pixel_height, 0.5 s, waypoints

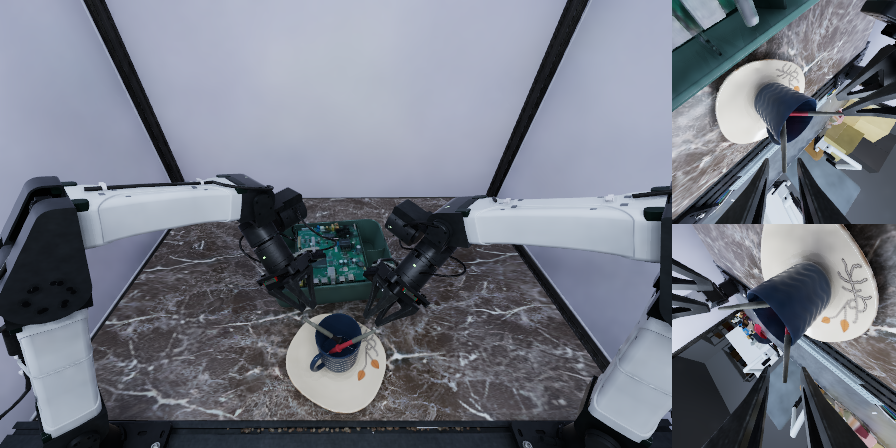R 68 446 258, -65 62 -45, 71 70 -7, 30. L -62 442 282, 50 73 -47, 74 -64 -21, 29. Camera 578, -1 65 76, 100 1 0

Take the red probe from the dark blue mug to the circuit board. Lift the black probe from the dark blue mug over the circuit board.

R376318136501499500499 L306306140496501499499
